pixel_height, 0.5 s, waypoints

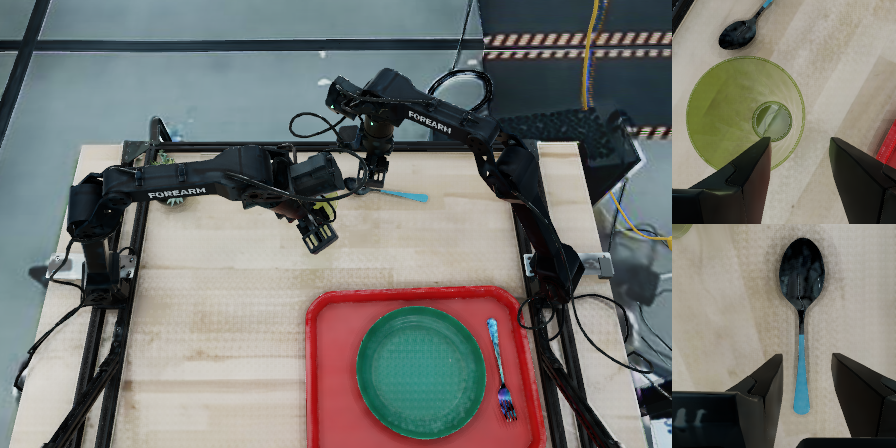R 82 941 577, 1 100 0, 18 0 98, 26. L -43 858 428, 32 91 27, 50 8 -86, 31. Camera 1060, 0 91 42, 100 0 0

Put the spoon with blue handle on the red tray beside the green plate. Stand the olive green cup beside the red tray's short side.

R382185038500498500501 L328213160500500500501
